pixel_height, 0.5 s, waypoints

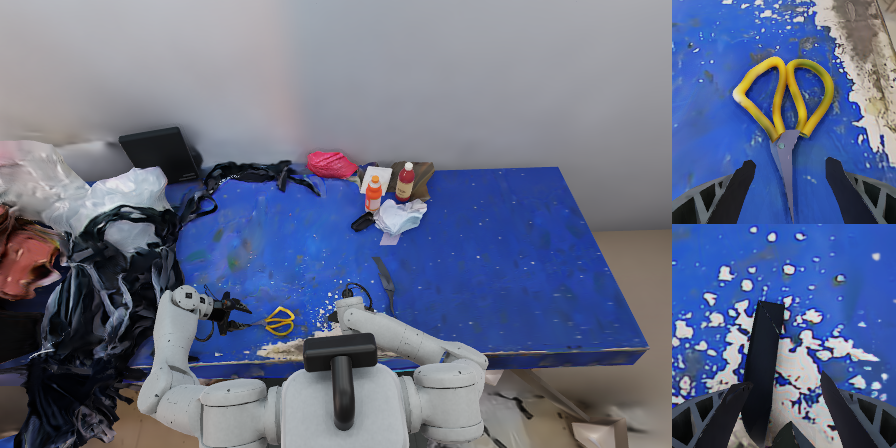R 30 1225 470, 0 92 39, 99 -6 15, 50. L -323 1242 459, 67 74 7, 10 0 -99, 50. Camera 1305, -1 82 57, 100 2 0

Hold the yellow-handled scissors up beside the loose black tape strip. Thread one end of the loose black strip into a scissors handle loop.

R344316063499511499499 L250319056500500500499
